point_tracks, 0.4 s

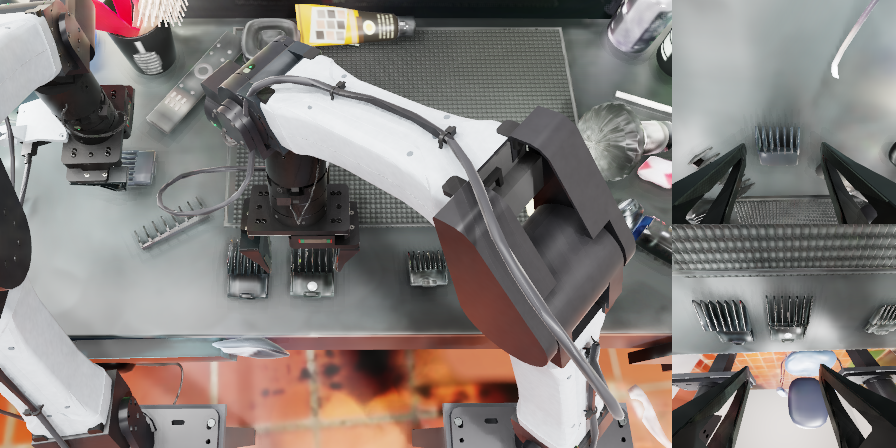R -37 41 651, 0 66 75, 100 -1 0, 76. L -281 -87 746, -2 34 94, -5 -94 34, 79. Camera 701, 1 -34 -94
0: (297.4, 184.3, 0.561)
1: (260.7, 260.3, 0.651)
2: (345.2, 259.6, 0.651)
10: (83.3, 108.3, 0.634)
11: (122.4, 123.3, 0.763)
12: (116.2, 192.5, 0.730)

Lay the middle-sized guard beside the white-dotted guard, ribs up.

0: (297.4, 184.3, 0.561)
1: (260.3, 260.3, 0.651)
2: (345.5, 259.5, 0.651)
10: (87.7, 114.9, 0.646)
11: (125.5, 131.7, 0.776)
12: (118.7, 198.9, 0.740)
